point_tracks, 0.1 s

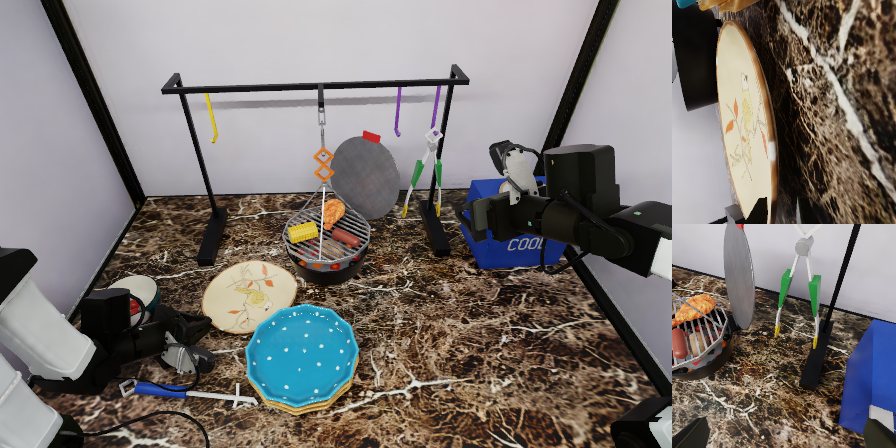R 255 -31 657, -34 -17 92, 92 -26 29, 92. L -261 200 752, 63 -5 77, -27 92 27, 18. Camera 659, -2 -76 -65
0: (541.7, 216.9, 0.546)
1: (456.4, 214.4, 0.640)
2: (508.7, 198.1, 0.673)
10: (142.0, 342.5, 0.659)
11: (202.6, 333.1, 0.757)
12: (205.9, 316.7, 0.747)

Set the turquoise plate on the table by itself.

0: (541.7, 216.8, 0.546)
1: (456.4, 214.2, 0.640)
2: (508.7, 198.0, 0.673)
10: (130.6, 346.5, 0.645)
11: (191.9, 334.7, 0.746)
12: (195.6, 318.5, 0.735)
